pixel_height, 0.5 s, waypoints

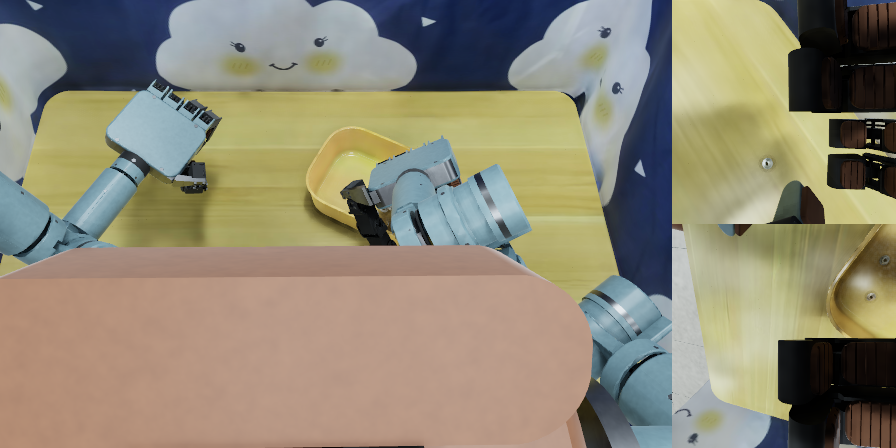R 117 709 342, 31 76 -58, -47 -41 -78, 144, tips -78 -43 124, -125 -203 92, -100 -217 86, -14 -81 61, 5 -92 53. L -216 741 489, -25 96 14, 12 -12 99, 20, tips -72 82 100, -70 109 105, -48 122 106, -12 82 61, 8 92 53. Camera 846, 1 90 44, 100 -1 0

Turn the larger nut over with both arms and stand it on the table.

R413230136500500500501t500500500i500499499m500500500r500500500l500500500 L194158094502495501502t500500500i500500500m500500500r500500500l500500500
